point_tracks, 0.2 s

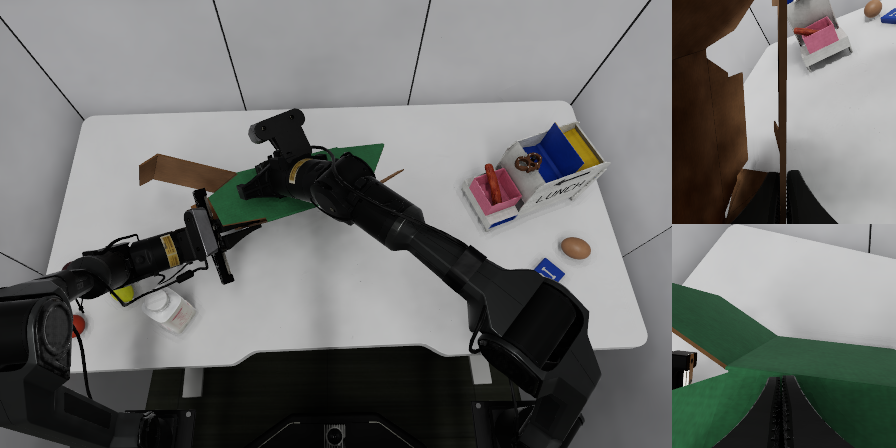R -115 -85 713, -57 -18 80, 79 -39 48, 0. L -144 2 779, 85 -29 44, 29 96 6, 2. Camera 880, 0 -42 -91
0: (302.1, 177.9, 0.617)
1: (257.8, 172.6, 0.708)
2: (268.7, 168.5, 0.718)
10: (183.5, 246.3, 0.726)
11: (254.8, 231.1, 0.779)
12: (250.9, 218.7, 0.778)

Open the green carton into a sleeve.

0: (302.9, 182.6, 0.629)
1: (261.0, 179.1, 0.723)
2: (271.8, 174.9, 0.732)
10: (184.0, 244.4, 0.722)
11: (256.0, 228.3, 0.772)
12: (252.5, 217.1, 0.770)
